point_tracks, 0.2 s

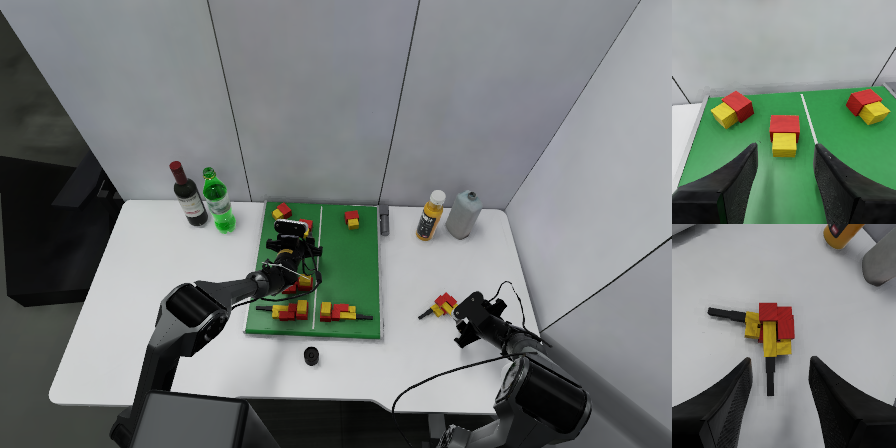R 320 223 1006, -19 -7 98, 75 -65 10, 46. L -98 30 1108, 14 -42 90, 99 15 -8, 49. Camera 1027, 3 -57 -82
0: (492.8, 329.9, 0.888)
1: (455.7, 322.9, 1.003)
2: (475.0, 305.0, 1.009)
10: (289.5, 256.9, 1.000)
11: (312.4, 237.1, 1.105)
12: (287.8, 233.2, 1.110)

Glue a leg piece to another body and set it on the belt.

0: (492.0, 329.7, 0.888)
1: (454.5, 322.8, 1.002)
2: (473.3, 305.0, 1.009)
10: (289.5, 256.9, 1.000)
11: (312.4, 237.1, 1.105)
12: (287.9, 233.3, 1.110)
